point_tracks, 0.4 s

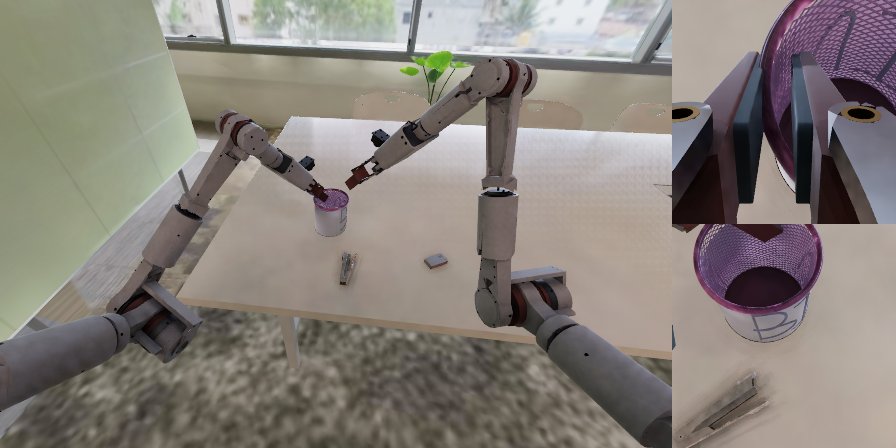R 57 -101 649, -45 29 84, 72 -44 54, 78. L -40 -75 762, 44 30 85, 72 44 -53, 9. Base. Head 0 40. Camera 569, 0 -77 -64
0: (395.2, 151.9, 0.548)
1: (346.3, 186.9, 0.623)
2: (375.8, 171.0, 0.676)
10: (295.1, 175.3, 0.661)
11: (324.7, 197.6, 0.754)
12: (317.0, 193.2, 0.770)
base: (0.000, 0.000, 0.000)
head: (0.000, 0.700)

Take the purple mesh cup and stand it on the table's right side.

0: (389.6, 149.5, 0.551)
1: (341.3, 185.2, 0.624)
2: (370.3, 169.1, 0.678)
10: (300.3, 179.6, 0.644)
11: (329.0, 201.3, 0.740)
12: (323.6, 198.1, 0.751)
base: (0.000, 0.000, -0.001)
head: (0.000, 0.699)
